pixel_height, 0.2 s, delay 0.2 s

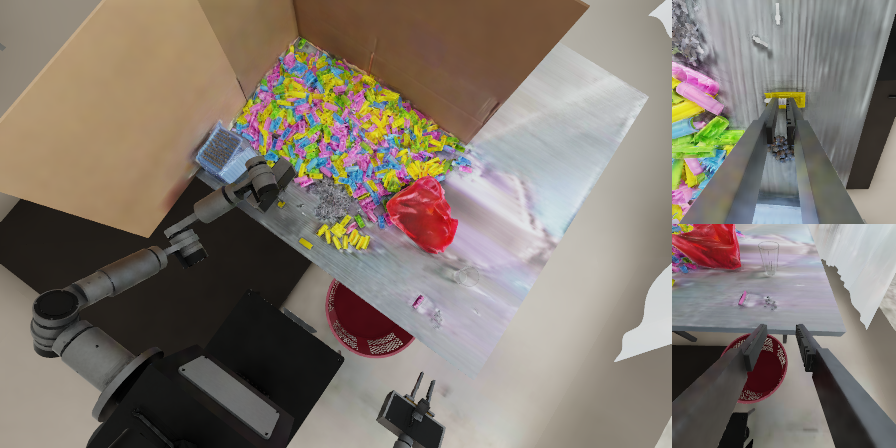R 254 1116 -267, 46 61 65, 82 -3 -57, 31. L -176 1203 274, 7 100 -6, -61 0 -80, 9. Camera 1232, 0 99 16, 100 0 0

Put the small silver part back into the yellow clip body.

R427381116500500500499 L282199027500500500491
